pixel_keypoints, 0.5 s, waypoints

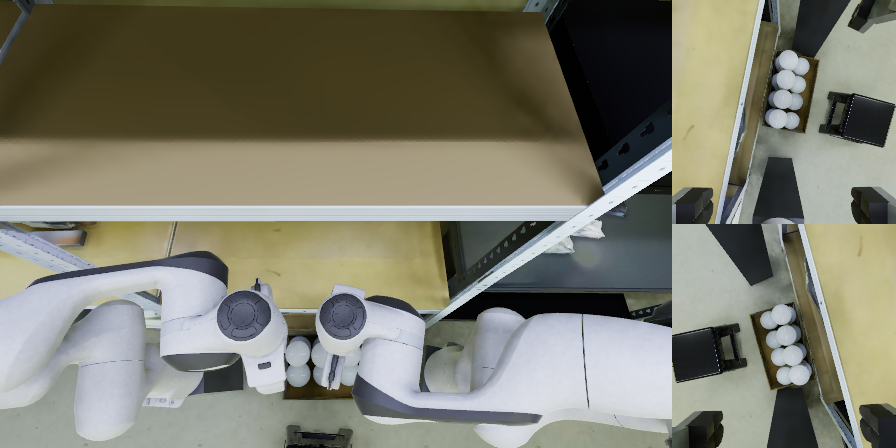R 9 253 782, -1 42 91, 21 -89 41, 78. L -134 242 739, -3 42 91, 20 89 -41, 78. Camera 1092, 1 -41 -91

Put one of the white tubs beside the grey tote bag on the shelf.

R499682687501719666506661658 L344667355380715379361642378
